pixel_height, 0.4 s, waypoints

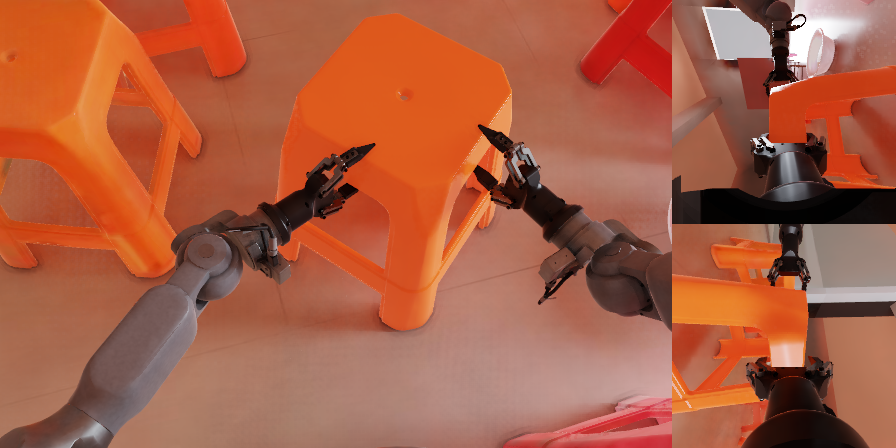R 221 822 531, -62 5 78, -4 -100 3, 97. L 51 822 501, 79 4 62, -2 100 -4, 81. Camera 1251, 0 90 43, 100 0 0

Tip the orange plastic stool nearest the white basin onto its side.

R469140429500500500500 L369162428500500500459
